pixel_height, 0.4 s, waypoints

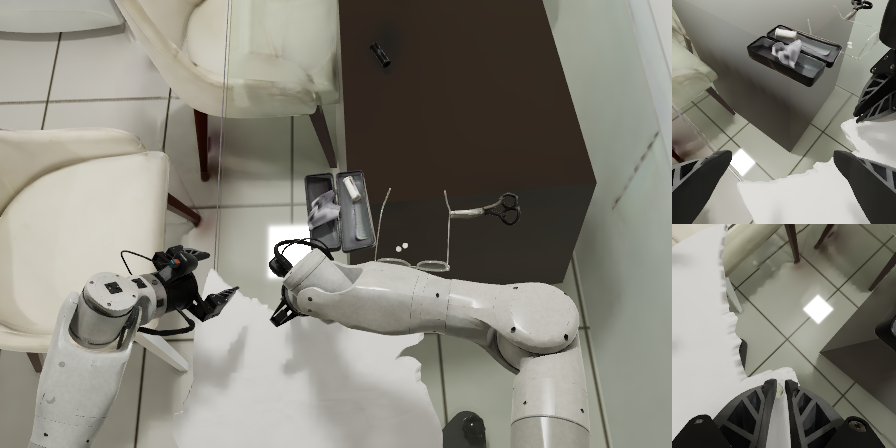R -99 1135 343, -25 94 23, 68 1 73, 10. L -239 1066 370, 53 71 47, 66 0 -75, 82. Camera 1181, -2 92 40, 100 2 0

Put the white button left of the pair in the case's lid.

R337257051501501499496 L217274115500500500500
